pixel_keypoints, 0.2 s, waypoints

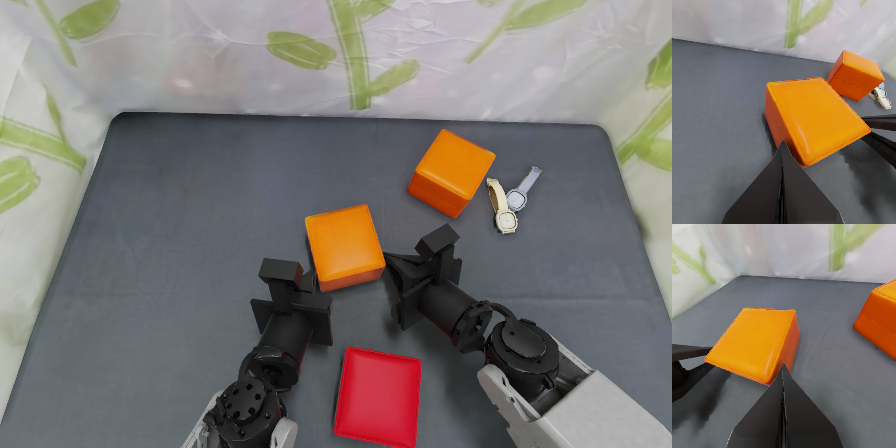R 76 54 513, -57 -45 69, 82 -40 41, 0. L -35 76 512, 24 -59 77, 97 9 -24, 0. Base. Camera 552, 1 -39 -92

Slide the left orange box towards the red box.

R613635491542565490552556491 L458684491494582490481578491 B500500500
